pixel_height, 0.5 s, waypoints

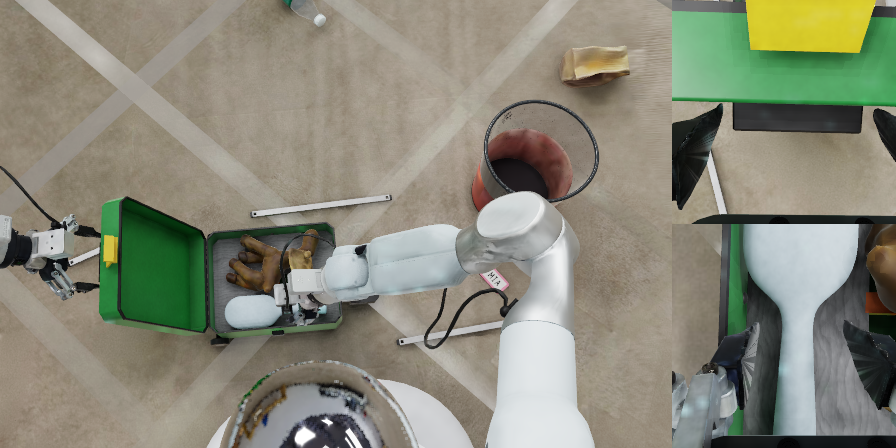R -107 1340 235, -46 89 -6, -12 0 99, 53. L -423 1096 277, 62 78 6, 10 0 -99, 92. Camera 1425, 0 95 30, 100 0 0

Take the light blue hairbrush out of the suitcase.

R287307078500500499455 L106262329500500500501
